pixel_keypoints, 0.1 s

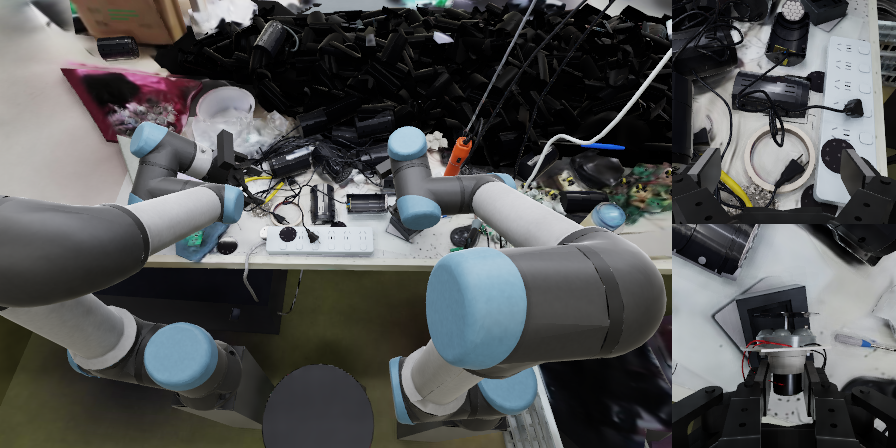R 199 -30 1046, 21 44 87, 86 -51 5, 22. L -190 -93 1014, 67 27 69, 17 85 -50, 82. Camera 987, 2 -50 -87

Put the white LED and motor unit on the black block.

R576451507574491507582480508 L383419500426472498423419502
